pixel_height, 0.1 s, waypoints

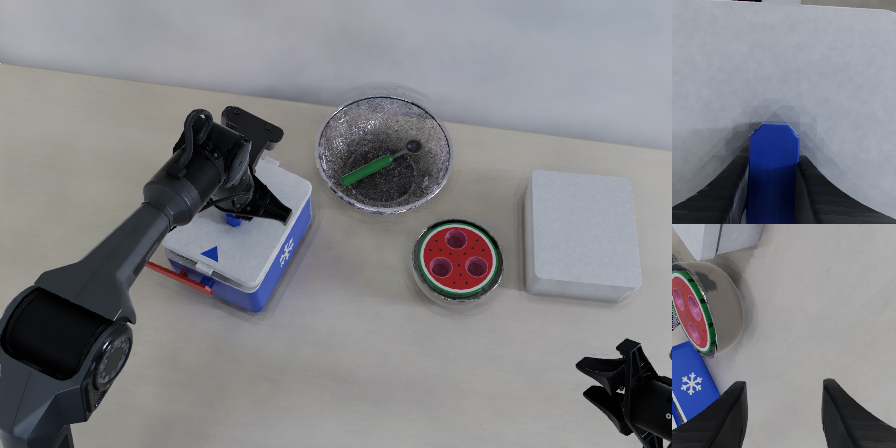R 327 851 220, -49 68 55, 32 72 -62, 40. L -134 821 458, -1 97 24, 90 12 -42, 24. Camera 963, 0 89 46, 100 0 0

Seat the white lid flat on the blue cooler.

R594379113500501501501 L244204137500502498476
